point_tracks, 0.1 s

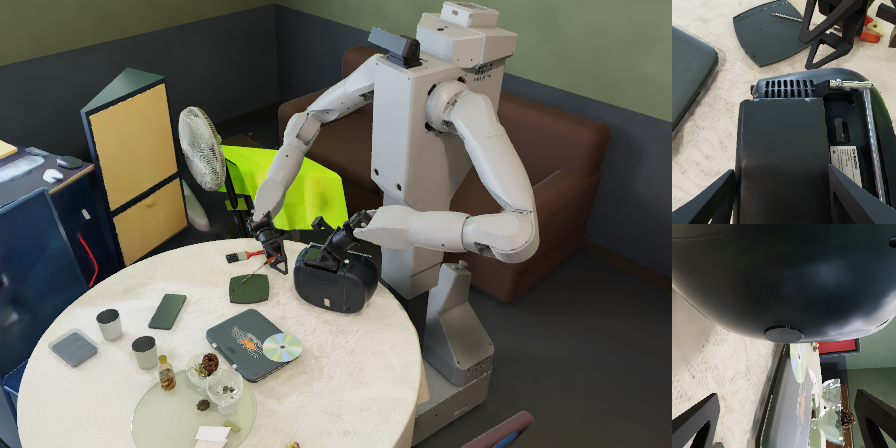R -178 138 2029, 48 68 -55, -8 -59 -80, 82. L -38 97 1867, -57 46 68, 37 -60 71, 55. Camera 1364, 0 -83 -56
0: (268.5, 240.1, 2.095)
1: (285.6, 272.7, 2.070)
2: (281.2, 256.4, 1.988)
10: (346.2, 238.2, 1.785)
11: (328.2, 247.6, 1.894)
12: (319.0, 263.0, 1.840)

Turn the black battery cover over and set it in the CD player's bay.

0: (268.4, 240.2, 2.095)
1: (285.6, 272.8, 2.070)
2: (281.1, 256.4, 1.988)
10: (346.0, 238.0, 1.788)
11: (327.7, 248.0, 1.894)
12: (319.2, 262.0, 1.846)
